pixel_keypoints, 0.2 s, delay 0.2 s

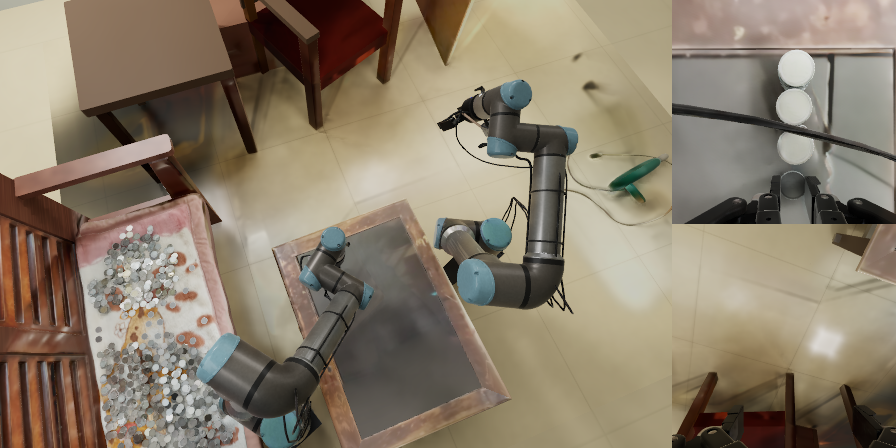R 374 -350 1284, -30 -6 95, -78 60 -20, 87. L -7 157 1447, 0 37 93, -35 -87 34, 23. Camera 1505, 0 -37 -93

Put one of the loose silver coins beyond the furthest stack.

L498550502497560499499566505
